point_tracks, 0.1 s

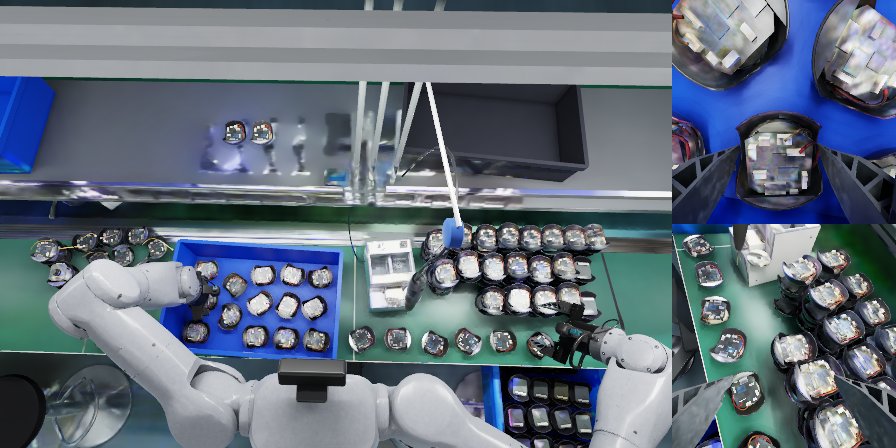R 507 249 992, -43 -9 90, 40 -91 11, 82. L -408 240 1229, 2 34 94, 15 93 -34, 65. Camera 1254, -1 -35 -94
0: (584.2, 339.0, 0.884)
1: (529.6, 341.4, 0.986)
2: (543.6, 303.7, 0.997)
10: (191.8, 294.0, 1.116)
11: (206.3, 314.3, 1.215)
12: (205.2, 287.1, 1.244)

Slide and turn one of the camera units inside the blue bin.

0: (585.3, 340.6, 0.888)
1: (533.1, 346.3, 0.990)
2: (543.0, 307.3, 1.002)
10: (190.8, 295.7, 1.114)
11: (202.5, 313.9, 1.215)
12: (206.8, 291.3, 1.239)
